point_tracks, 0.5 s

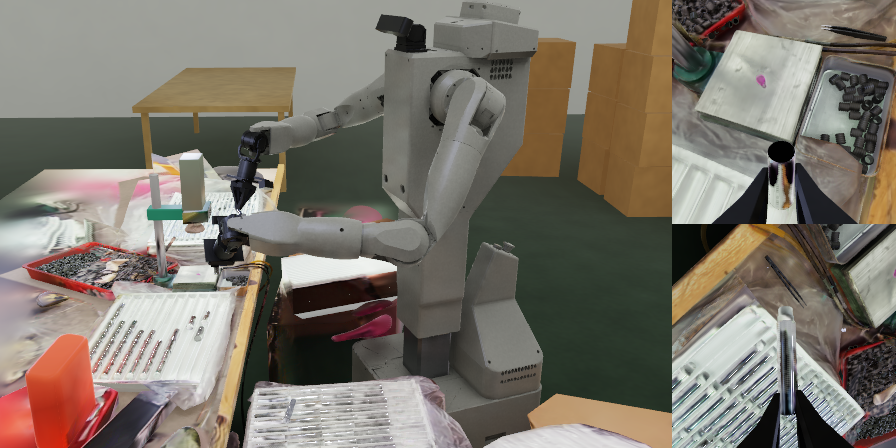R -306 -57 2118, -23 97 9, -56 -6 -83, 10. L -329 108 1859, -35 44 83, 92 -1 39, 16. Camera 840, 0 -94 -34
0: (247.5, 168.8, 2.107)
1: (242.2, 206.3, 2.131)
2: (235.8, 205.6, 2.106)
10: (226.3, 245.2, 1.759)
11: (223.6, 262.8, 1.866)
12: (210.6, 263.2, 1.852)

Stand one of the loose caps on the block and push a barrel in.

0: (250.3, 170.6, 2.064)
1: (232.5, 204.5, 2.087)
2: (230.7, 204.8, 2.061)
10: (234.0, 256.9, 1.844)
11: (226.1, 253.9, 1.958)
12: (215.9, 256.0, 1.944)
